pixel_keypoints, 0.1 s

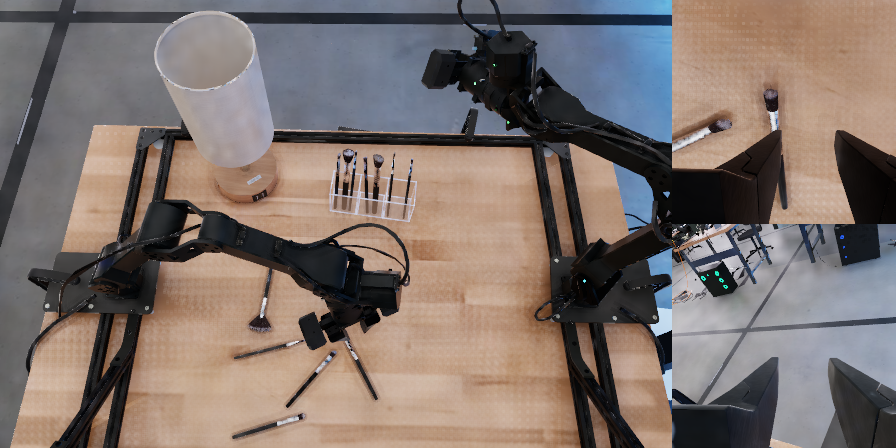R 200 -310 946, -44 -62 64, 87 -12 48, 25. L 38 208 987, 20 60 77, 91 -40 8, 28. Camera 1025, 1 -42 -91

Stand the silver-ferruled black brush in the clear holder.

R649292500598248499618249501 L506628494528671491503689485
